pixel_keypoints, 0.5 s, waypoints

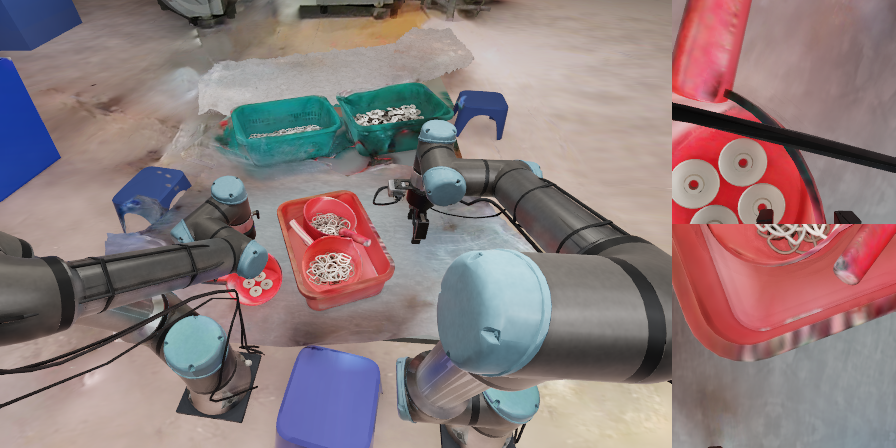R 217 19 928, 0 69 72, 4 -72 69, 88. L -265 99 1010, -6 57 82, -32 -79 53, 35. Camera 1024, 0 -70 -71

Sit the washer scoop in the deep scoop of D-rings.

R585462500579532500575490500 L407517504413545494414554512
